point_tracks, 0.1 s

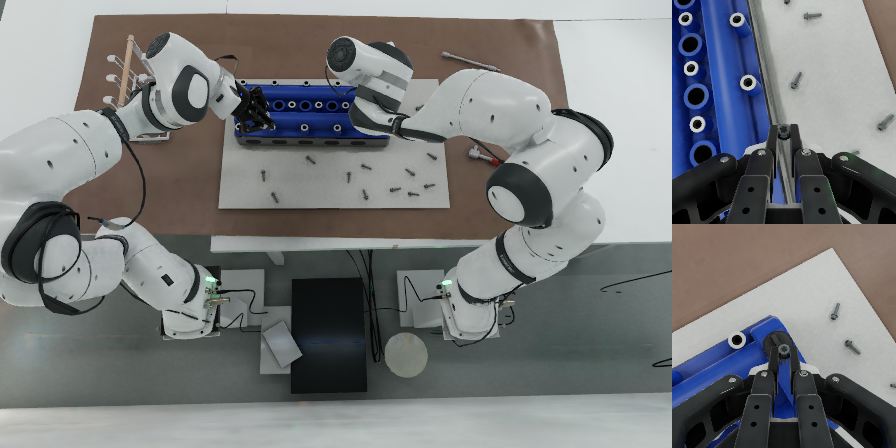R 130 -399 1146, 34 -15 93, 85 47 -24, 12. L -180 -270 1092, 51 26 82, -21 96 -18, 12. Camera 1149, 0 -29 -96
0: (370.8, 75.6, 1.035)
1: (377.0, 81.2, 1.150)
2: (387.0, 85.6, 1.143)
10: (237.8, 101.1, 0.993)
11: (267.7, 129.4, 1.089)
12: (270.6, 118.4, 1.095)

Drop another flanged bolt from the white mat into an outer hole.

0: (359.5, 72.8, 1.047)
1: (372.7, 74.4, 1.153)
2: (378.4, 78.0, 1.149)
10: (232.8, 94.1, 1.025)
11: (266.3, 119.7, 1.114)
12: (267.5, 113.2, 1.118)
